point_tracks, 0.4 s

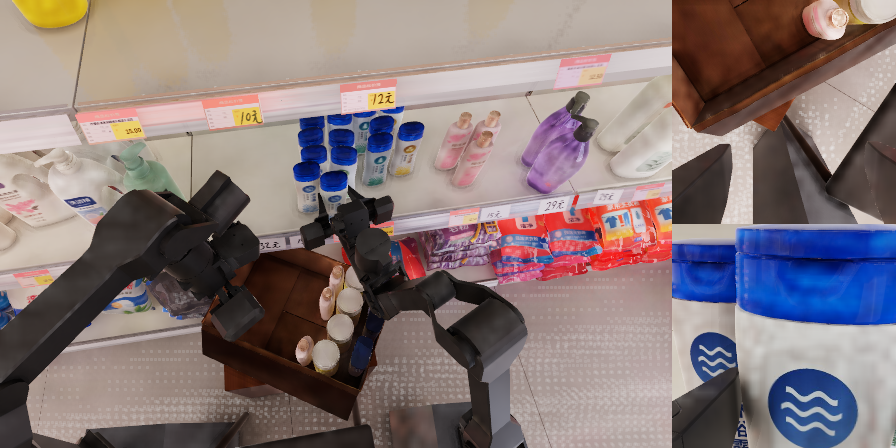R -5 -60 785, -39 -81 45, 92 -34 18, 51. L -172 112 617, 11 47 87, 65 63 -42, 50. Camera 781, 1 -45 -89
0: (357.8, 243.6, 0.732)
1: (317.0, 200.2, 0.779)
2: (349.5, 188.8, 0.792)
10: (195.9, 266.2, 0.512)
11: (239.8, 310.6, 0.602)
12: (216.4, 279.4, 0.631)

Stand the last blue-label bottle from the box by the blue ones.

0: (355.9, 241.8, 0.741)
1: (318.1, 198.2, 0.789)
2: (345.3, 188.6, 0.800)
10: (195.9, 266.2, 0.512)
11: (239.7, 310.5, 0.602)
12: (216.5, 279.5, 0.631)
